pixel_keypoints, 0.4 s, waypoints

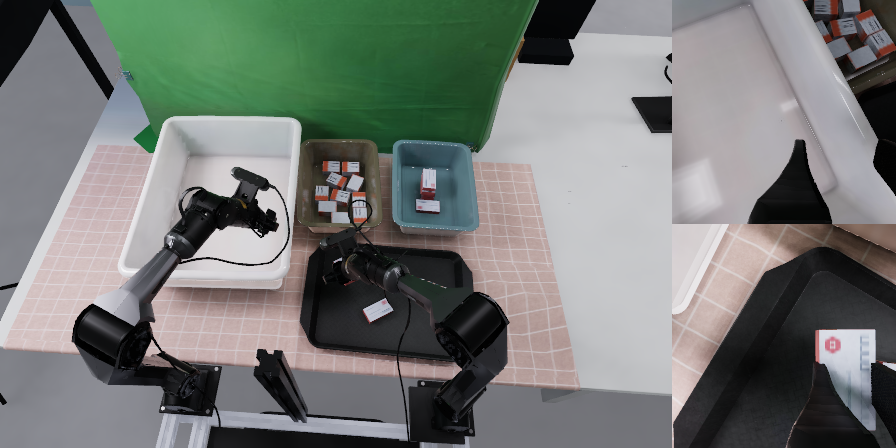R 26 114 1039, -17 16 97, 90 -37 22, 31. L -174 -19 955, 23 4 97, 89 39 -23, 54. Camera 1029, 1 -51 -86

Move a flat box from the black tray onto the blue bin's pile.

R537485492519496498534491492 L402483500440498499411478501
